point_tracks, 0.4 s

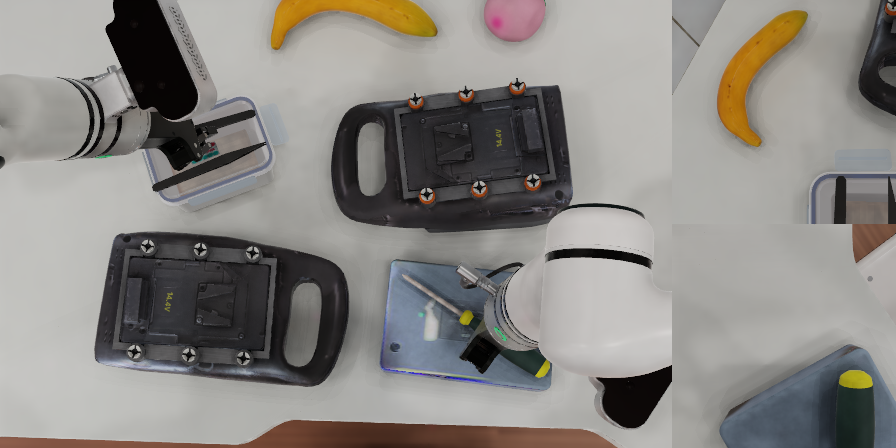R 144 101 741, 0 22 98, -58 79 -18, 18. L -133 -100 742, 28 -12 95, 40 92 0, 24. Camera 800, -7 -27 -96
0: (515.0, 316.7, 0.624)
1: (497.7, 313.7, 0.744)
2: (475.7, 346.5, 0.737)
10: (129.2, 119.1, 0.628)
11: (205.9, 140.8, 0.742)
12: (187.5, 98.5, 0.742)

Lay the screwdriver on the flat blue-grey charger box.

0: (513.9, 317.1, 0.625)
1: (501.2, 306.9, 0.747)
2: (470.2, 354.1, 0.737)
10: (114.6, 82.0, 0.640)
11: (198.0, 130.7, 0.748)
12: (185.0, 90.4, 0.756)
